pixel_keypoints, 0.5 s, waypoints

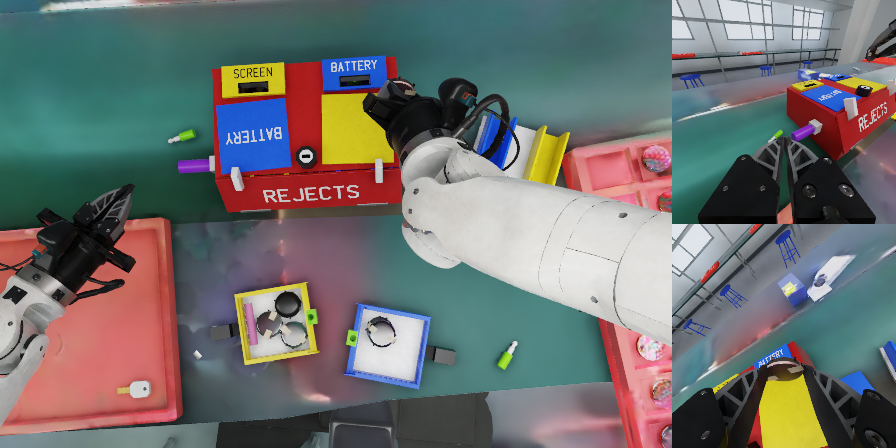R 83 -172 690, -13 -67 74, 86 30 42, 39. L -309 -44 765, 47 -75 45, 87 49 -9, 0. Camera 868, -5 -9 -99

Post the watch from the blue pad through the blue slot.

R554371511527283510560289484 L236550500298460501287450500
